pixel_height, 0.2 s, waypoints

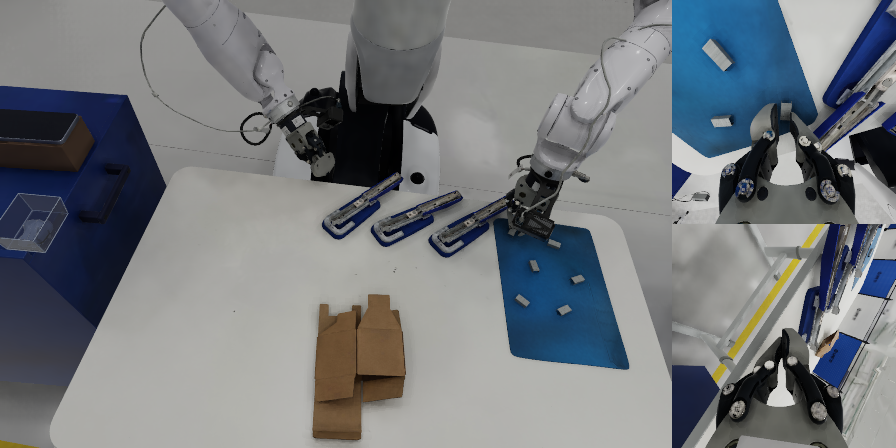R -7 699 654, 57 63 -52, 47 -78 -42, 0. L 394 711 519, -11 98 -17, -85 0 52, 11. Camera 729, 2 81 59, 100 -3 0

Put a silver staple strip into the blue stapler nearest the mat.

R325171031 L516227018500500500489
